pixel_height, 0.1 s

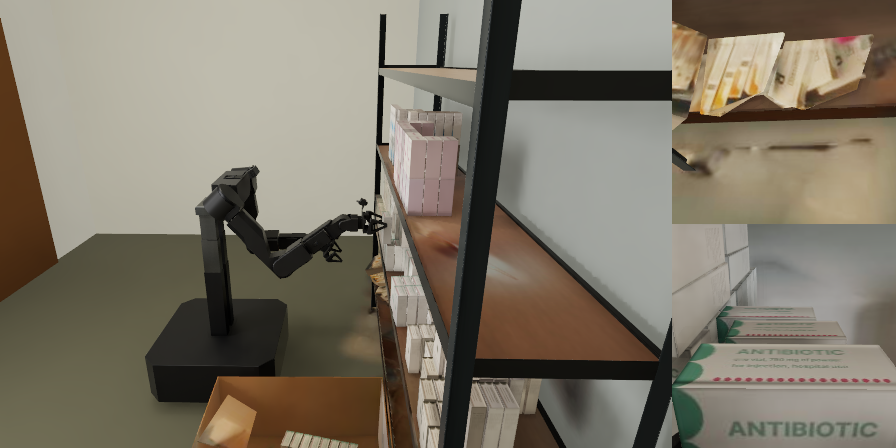R 202 633 1757, 100 -1 -1, -1 0 -100, 76. L 22 992 2214, 83 55 9, 2 13 -99, 99. Base. Camera 854, 0 34 94, 100 0 0

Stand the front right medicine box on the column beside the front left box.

R383223217500500501495 B500500500
